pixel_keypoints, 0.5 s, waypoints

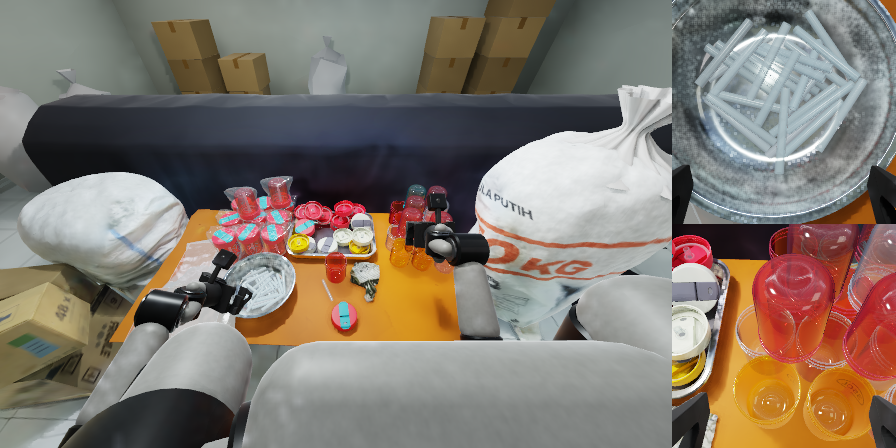R 258 19 679, 2 -13 99, 100 1 -2, 84. L -283 188 640, 23 19 95, 93 26 -27, 90. Base. Camera 721, -1 -72 -70

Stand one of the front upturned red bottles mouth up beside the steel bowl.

R603521500570509500602510500 L367606500416608502387590498 B526498501
